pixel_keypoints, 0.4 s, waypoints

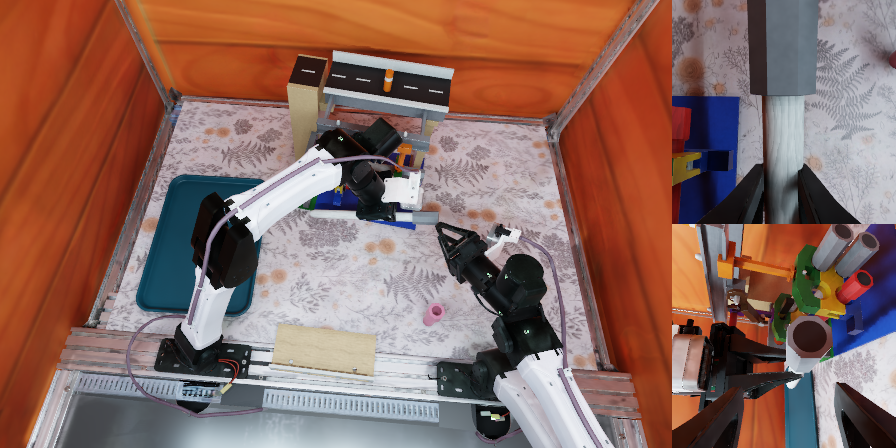R 213 20 816, -52 -66 55, 28 47 83, 50. L 120 -19 876, 51 48 72, -19 87 -45, 19. Camera 940, 2 -47 -88

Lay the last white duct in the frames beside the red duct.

R647575503602498497605523504 L530440496555491500556479490
